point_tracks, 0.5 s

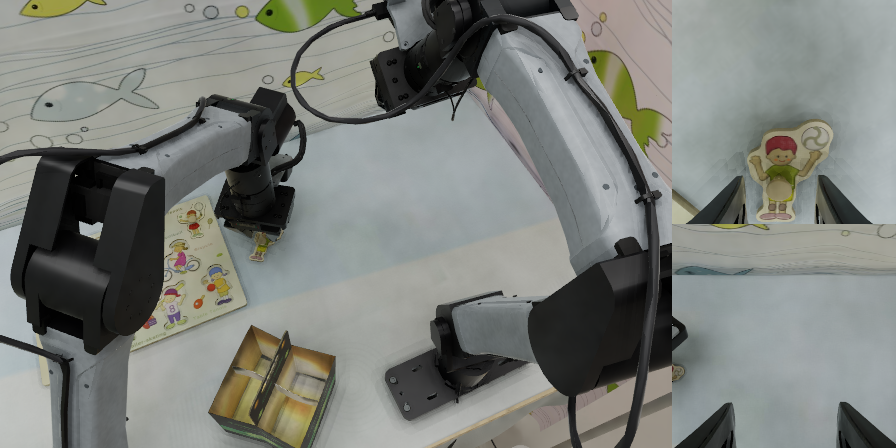R 79 -165 637, -23 0 97, 91 -34 22, 50. L -114 12 796, 0 51 86, 98 16 -9, 35. Camera 709, 0 -53 -85
0: (441.6, 60.5, 0.520)
1: (374.2, 99.0, 0.629)
2: (424.7, 82.9, 0.645)
10: (251.8, 187.3, 0.692)
11: (279.6, 234.7, 0.793)
12: (245.3, 228.9, 0.798)

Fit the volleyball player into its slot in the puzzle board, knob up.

0: (441.6, 60.6, 0.520)
1: (374.4, 99.0, 0.629)
2: (424.5, 83.0, 0.645)
10: (251.0, 192.7, 0.697)
11: (278.4, 240.5, 0.796)
12: (243.5, 234.5, 0.801)
